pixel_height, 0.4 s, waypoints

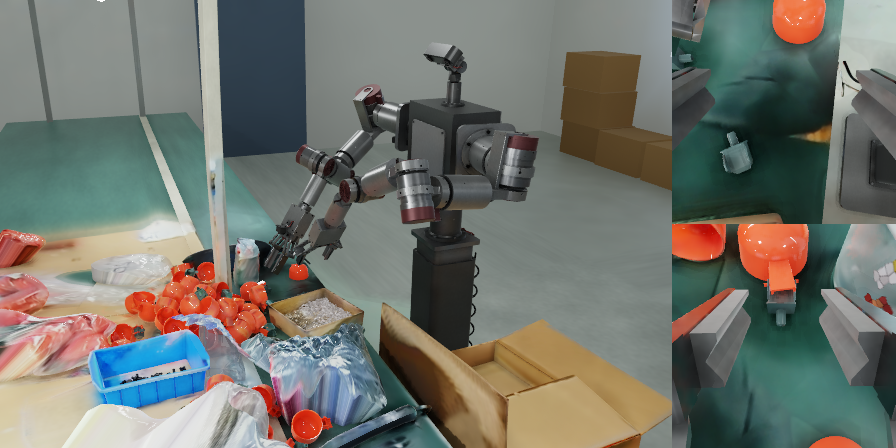R -194 777 1745, -48 83 -29, -55 -2 83, 41. L -72 743 1722, -30 78 55, 88 0 48, 75. Camera 854, 0 34 94, 100 0 0

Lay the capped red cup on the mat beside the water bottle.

done
